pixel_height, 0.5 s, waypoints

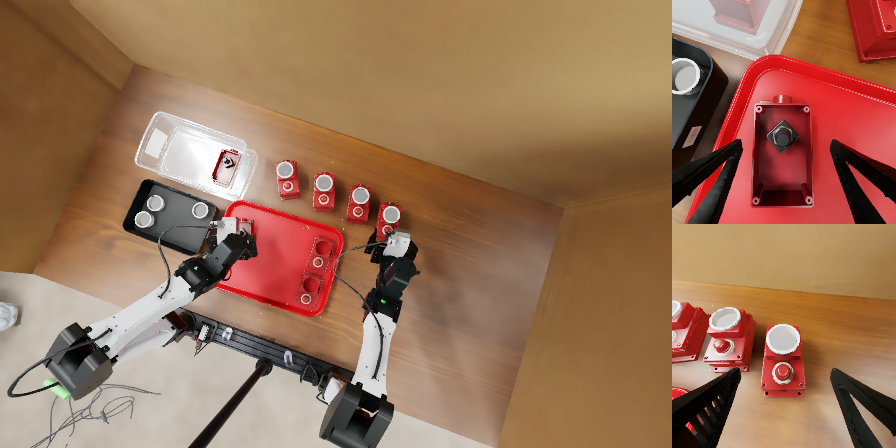R 162 837 58, 16 57 81, 98 0 -20, 93. L -310 888 55, 1 86 52, 100 -2 1, 92. Camera 944, 0 99 11, 100 0 0

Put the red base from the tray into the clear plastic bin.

R391235107500500500501 L241239031497500502460
